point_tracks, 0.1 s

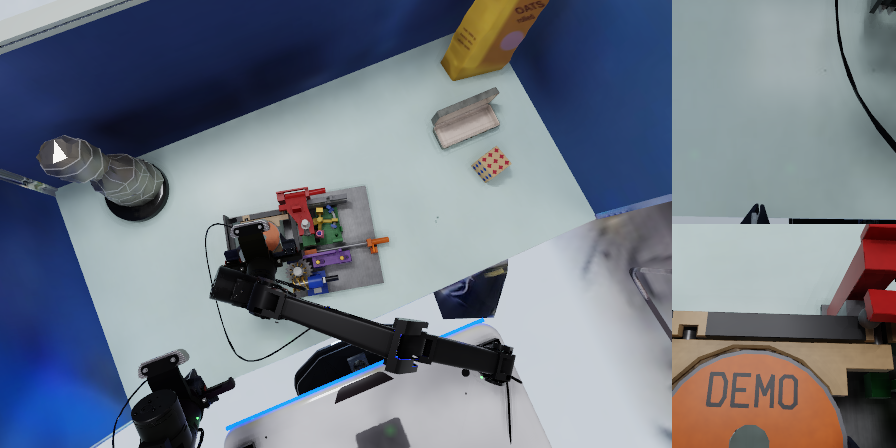R -164 38 900, -12 -54 83, 98 -17 2, 79. L -265 280 741, -17 -30 94, 93 -36 5, 0. Camera 968, 0 -15 -99
0: (261.1, 275.4, 0.800)
1: (241.6, 244.8, 0.898)
2: (284.9, 237.1, 0.901)
10: (180.9, 424.2, 0.628)
11: (198.7, 372.6, 0.741)
12: (188.5, 376.7, 0.740)

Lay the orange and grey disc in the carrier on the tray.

0: (260.3, 275.2, 0.795)
1: (249.3, 241.7, 0.892)
2: (275.3, 237.1, 0.893)
10: (180.9, 424.3, 0.628)
11: (198.7, 372.7, 0.741)
12: (188.5, 376.8, 0.740)
